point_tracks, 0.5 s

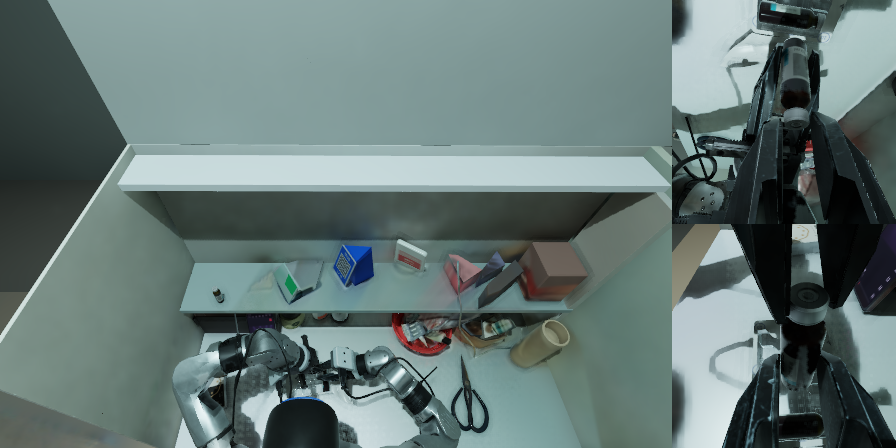R -41 384 862, -92 29 26, -5 -75 66, 17. L -42 350 823, 43 49 76, -29 -72 63, 13. Camera 990, 1 -65 -76
0: (363.9, 364.4, 0.831)
1: (320.2, 380.6, 0.850)
2: (319.9, 365.5, 0.874)
10: (293.1, 356.9, 0.732)
11: (317.1, 359.8, 0.833)
12: (320.6, 372.9, 0.812)

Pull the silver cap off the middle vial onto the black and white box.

0: (364.5, 364.8, 0.832)
1: (320.9, 377.8, 0.857)
2: (320.8, 368.7, 0.872)
10: (292.2, 352.9, 0.714)
11: (318.0, 358.1, 0.811)
12: (320.2, 366.3, 0.798)
